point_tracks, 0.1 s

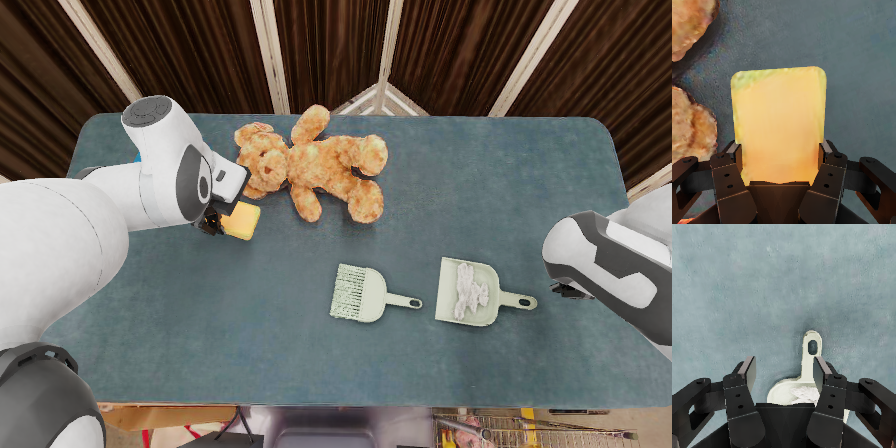R 433 94 755, -2 37 93, -18 91 -36, 52. L -230 -18 824, 8 42 90, -34 87 -37, 57. Camera 863, 0 -37 -93
0: (598.3, 253.9, 0.643)
1: (557.7, 254.7, 0.768)
2: (558.7, 290.0, 0.742)
10: (205.9, 187.0, 0.715)
11: (219.6, 231.3, 0.809)
12: (235.7, 200.2, 0.838)

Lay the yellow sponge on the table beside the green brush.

0: (598.2, 254.0, 0.643)
1: (557.6, 254.8, 0.768)
2: (558.6, 290.2, 0.742)
10: (218.3, 211.1, 0.704)
11: (233.7, 243.5, 0.808)
12: (241.3, 227.5, 0.821)
